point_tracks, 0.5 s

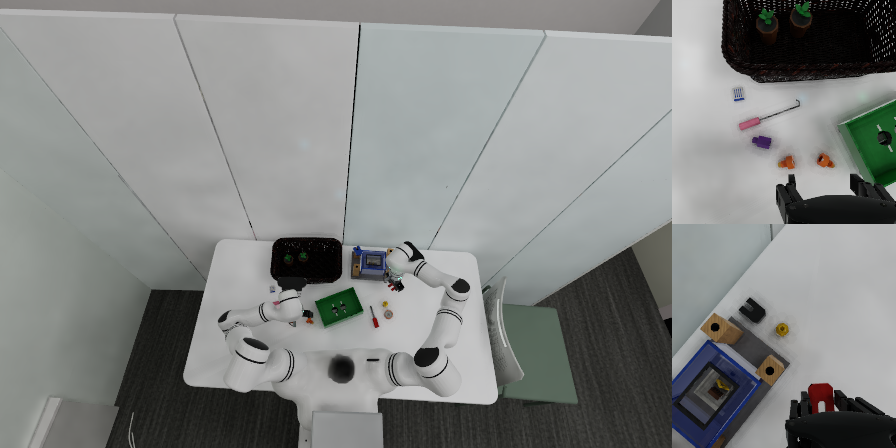R 238 249 1441, 9 44 89, 60 70 -40, 29. L -140 347 1339, -1 35 94, 100 3 0, 62. Camera 1462, 1 -50 -86
0: (396.1, 275.6, 1.334)
1: (390.3, 280.2, 1.451)
2: (398.2, 289.3, 1.431)
10: (296.2, 311.3, 1.227)
11: (310.0, 315.4, 1.339)
12: (288.5, 314.7, 1.339)

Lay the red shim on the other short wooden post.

0: (396.3, 259.0, 1.334)
1: (391.9, 267.2, 1.446)
2: (396.0, 270.0, 1.439)
